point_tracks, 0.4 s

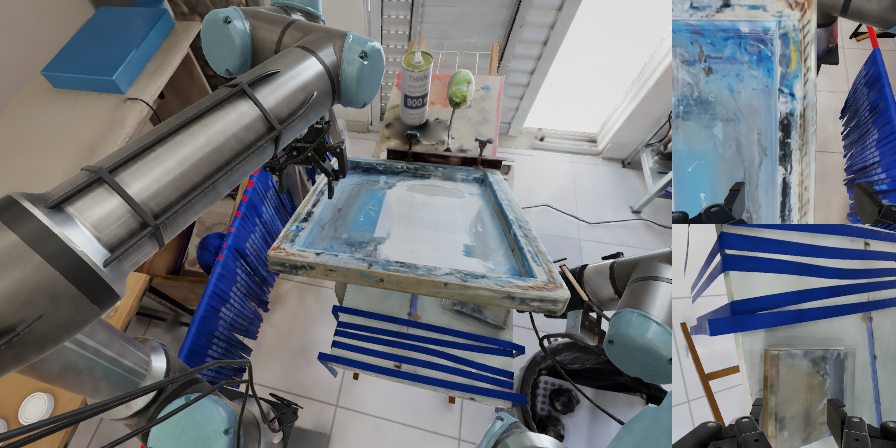R 351 152 716, -38 30 88, -83 -53 -18, 55. L -55 -55 672, 0 84 54, -98 -11 17, 88. Camera 775, -13 -53 -84
0: (567.1, 291.8, 0.611)
1: (524.4, 308.6, 0.723)
2: (496.6, 290.4, 0.709)
10: (304.0, 132.5, 0.607)
11: (279.8, 192.1, 0.681)
12: (334.9, 197.8, 0.663)

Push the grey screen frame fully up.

0: (571.3, 292.4, 0.605)
1: (527.8, 309.4, 0.717)
2: (499.6, 290.9, 0.704)
10: (304.1, 132.6, 0.607)
11: (279.9, 192.2, 0.681)
12: (335.0, 197.8, 0.663)
